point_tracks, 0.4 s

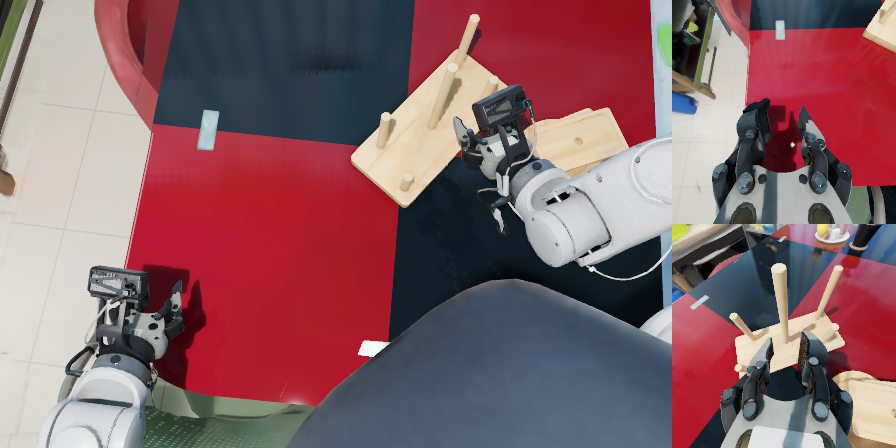R 204 -165 919, -44 -69 58, 89 -44 15, 36. L -255 93 874, 10 -63 77, 99 11 -3, 35. Camera 997, 0 -27 -96
0: (515.7, 166.4, 0.849)
1: (452.7, 125.0, 0.915)
2: (483.3, 110.1, 0.923)
10: (133.6, 352.5, 0.782)
11: (181.3, 289.5, 0.873)
12: (144.3, 285.1, 0.875)

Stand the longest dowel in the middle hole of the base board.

0: (528.5, 167.0, 0.813)
1: (461.3, 127.5, 0.883)
2: (493.0, 111.9, 0.892)
10: (133.7, 352.5, 0.782)
11: (181.6, 289.5, 0.874)
12: (144.2, 285.1, 0.875)
